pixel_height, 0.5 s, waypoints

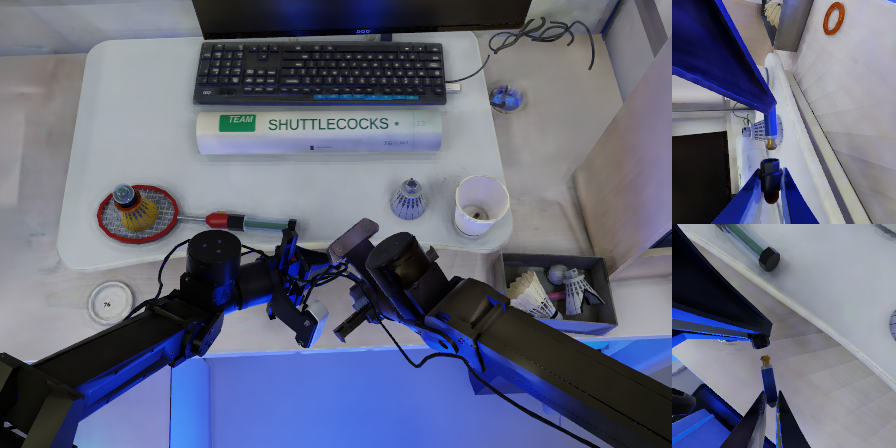R 34 784 285, -39 79 46, 76 0 65, 8. L -14 790 320, 86 33 39, -22 93 -30, 15. Camera 909, 0 90 43, 100 1 0

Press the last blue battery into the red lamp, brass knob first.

R364284124500500500492 L329261123501500499485
